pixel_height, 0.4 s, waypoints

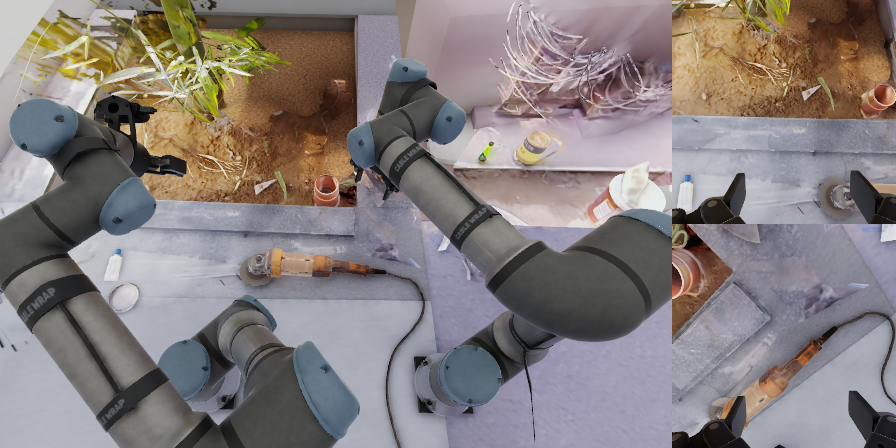R 103 754 526, -16 95 -28, 75 -6 -66, 88. L -368 613 470, 1 89 45, 100 -1 0, 88. Camera 1026, 1 87 49, 100 -2 0

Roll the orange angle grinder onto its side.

R324217170450542474500
